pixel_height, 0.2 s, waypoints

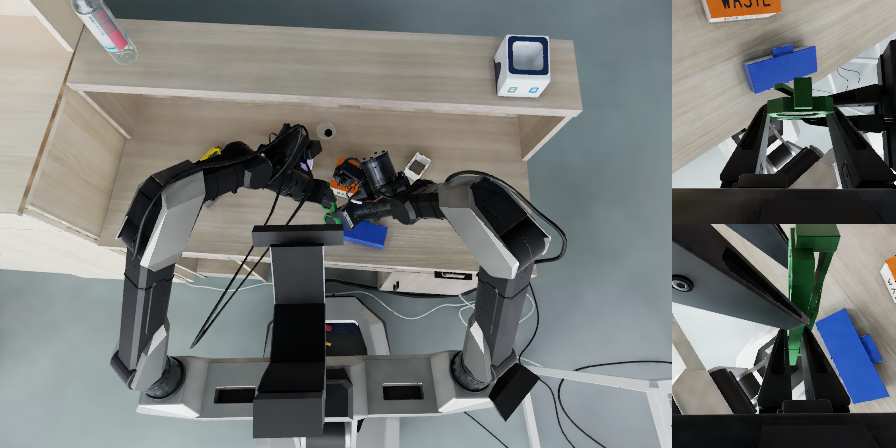R -6 817 285, -67 73 12, 59 43 69, 10. L -36 795 313, 56 83 4, 78 -51 -36, 46. Camera 1002, -1 95 30, 100 1 0

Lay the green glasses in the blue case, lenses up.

R337212185500500500522 L323198207500500500454
